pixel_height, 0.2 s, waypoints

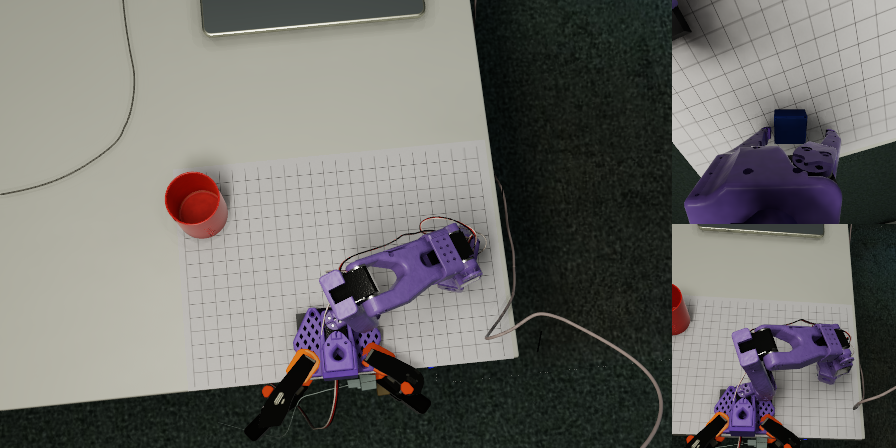R 156 1199 182, 10 100 0, 25 -3 97, 53. Camera 1219, 0 98 19, 100 0 0

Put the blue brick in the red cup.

R455263021500500501499
